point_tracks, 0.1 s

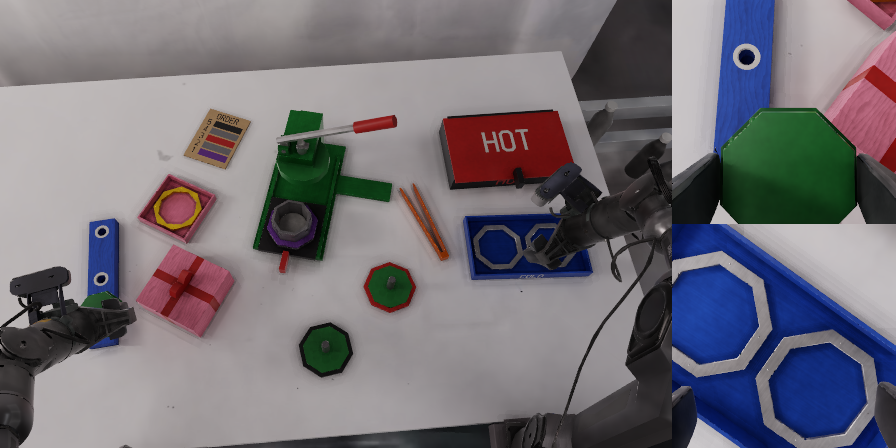R 354 22 873, -21 22 95, 78 -55 30, 92. L -348 135 775, 0 -7 100, 97 -24 -2, 69. Camera 860, 0 -42 -91
0: (600.8, 221.5, 0.759)
1: (528.0, 256.9, 0.857)
2: (572.6, 219.1, 0.890)
10: (54.3, 339.3, 0.655)
11: (127.1, 309.0, 0.774)
12: (68.7, 323.3, 0.775)

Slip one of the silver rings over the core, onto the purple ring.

0: (602.8, 219.2, 0.768)
1: (534.1, 257.4, 0.867)
2: (576.2, 215.8, 0.898)
10: (50.8, 339.1, 0.667)
11: (116.3, 314.0, 0.788)
12: (65.2, 324.4, 0.786)
